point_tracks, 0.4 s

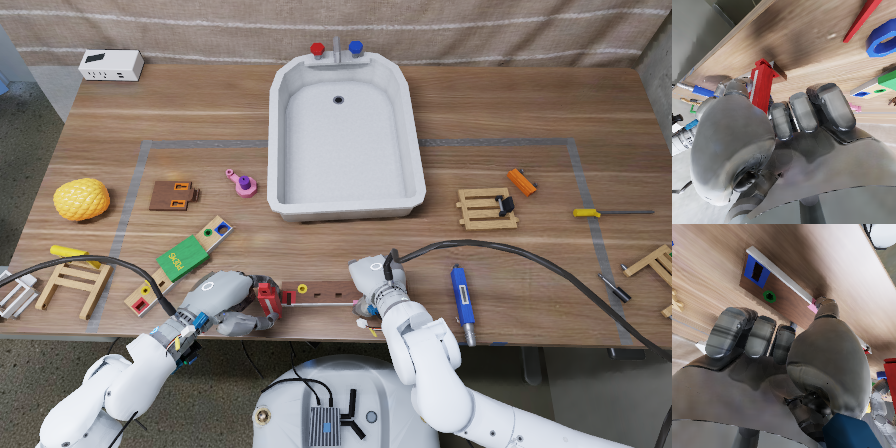R 47 139 863, 2 44 90, -2 90 -44, 45, tips -53 -135 235, -51 -192 235, -20 -142 134, 1 -143 131, 21 -149 123. L -110 154 796, 51 39 76, 0 -89 46, 17, tips -62 152 217, -63 179 218, -32 149 122, -11 151 120, 9 156 112. Camera 845, -1 -46 -89
0: (361.6, 273.6, 0.755)
1: (359.3, 278.3, 0.877)
2: (359.6, 310.1, 0.849)
3: (-0.053, -0.135, 0.235)
4: (-0.051, -0.192, 0.235)
5: (-0.020, -0.142, 0.134)
6: (0.001, -0.143, 0.131)
7: (0.021, -0.149, 0.123)
10: (230.2, 290.0, 0.705)
11: (276.7, 298.4, 0.805)
12: (275.4, 318.3, 0.788)
13: (-0.062, 0.152, 0.217)
14: (-0.063, 0.179, 0.218)
15: (-0.032, 0.149, 0.122)
16: (-0.011, 0.151, 0.120)
17: (0.009, 0.156, 0.112)

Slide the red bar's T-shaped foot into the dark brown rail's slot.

0: (361.6, 273.7, 0.755)
1: (359.4, 289.1, 0.867)
2: (359.5, 298.8, 0.858)
10: (239.6, 292.5, 0.716)
11: (284.2, 304.9, 0.812)
12: (283.6, 315.5, 0.803)
